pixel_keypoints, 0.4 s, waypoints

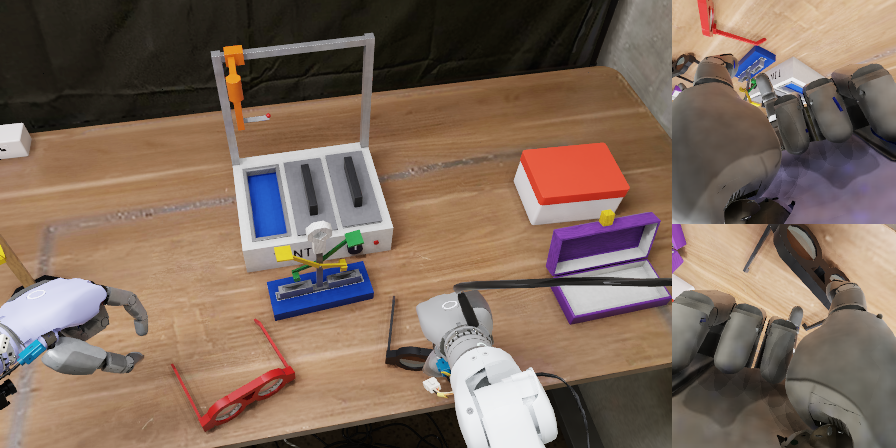R 141 178 876, 19 54 82, -17 84 -51, 34, tips -64 -139 231, -61 -184 232, -30 -142 132, -9 -144 128, 10 -152 121. L -245 149 762, 42 54 73, -3 -80 60, 24, tips -55 155 215, -53 189 216, -24 158 120, -4 160 116, 15 165 107. Camera 885, 0 -61 -79

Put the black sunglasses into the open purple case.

R595648534602674529598721532 L233615500307652502301705498i500500500m500500500
